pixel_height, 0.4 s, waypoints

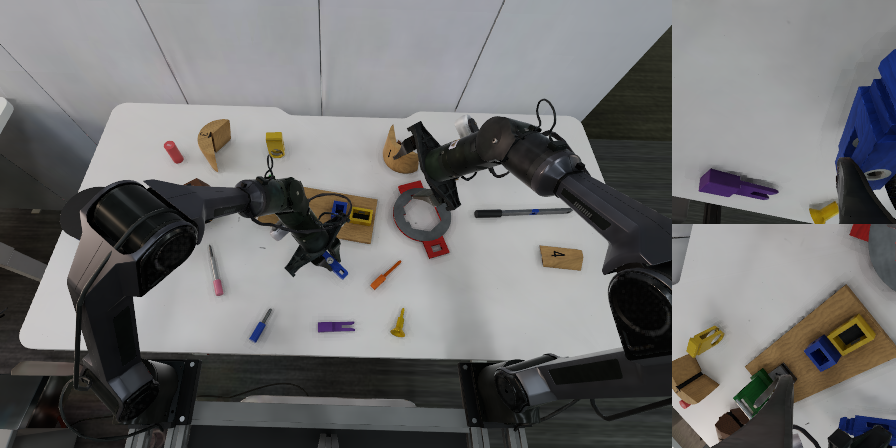R 157 550 380, -38 86 35, 48 50 -72, 80. L 2 701 255, 38 90 -21, 69 -13 71, 20. Camera 765, 2 90 44, 100 -2 0

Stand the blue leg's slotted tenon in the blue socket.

R411175215500500500501 L340242075540517492480
